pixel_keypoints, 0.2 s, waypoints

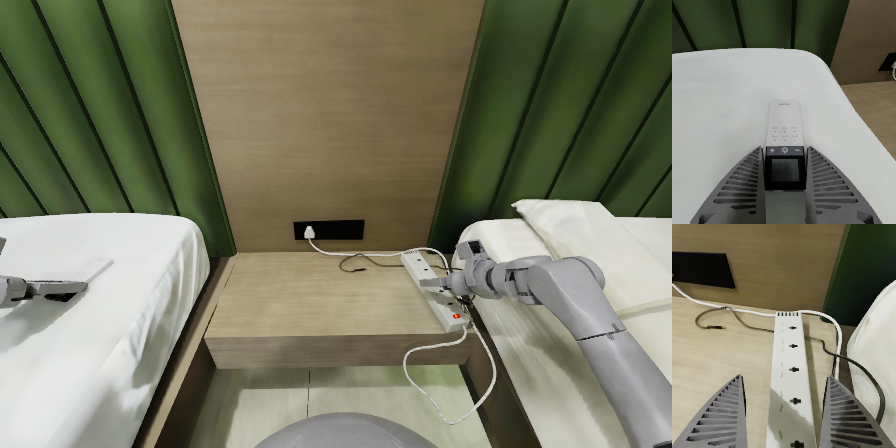R 315 171 827, -16 21 96, 98 -12 19, 103. L -621 144 628, 7 21 98, 99 6 -9, 56. Base. Camera 690, 0 -84 -55

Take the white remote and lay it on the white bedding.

R622584528581590524618580525 L168594499255595496214591501 B499500500
